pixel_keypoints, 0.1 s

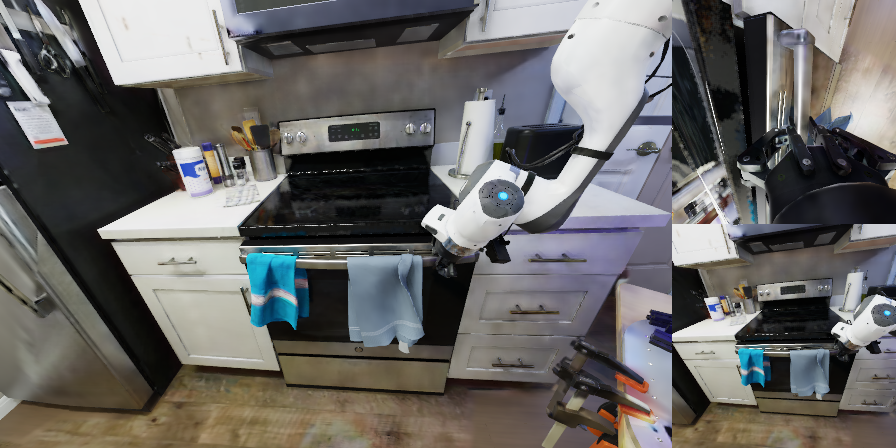R 292 109 710, 5 45 89, 4 89 -45, 26. Camera 343, -8 -89 -45

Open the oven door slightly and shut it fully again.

R612525523597544510599554526
